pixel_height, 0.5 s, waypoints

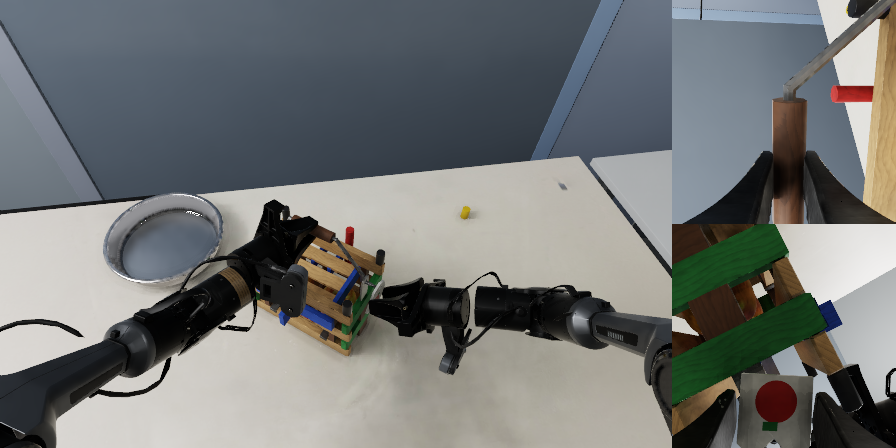R 71 601 353, -86 39 32, -49 -48 -73, 41. L -43 513 426, 65 20 73, -10 98 -17, 17. Camera 746, 0 76 65, 100 0 0

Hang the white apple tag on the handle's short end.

R375299141499501499489 L308230232500500500486
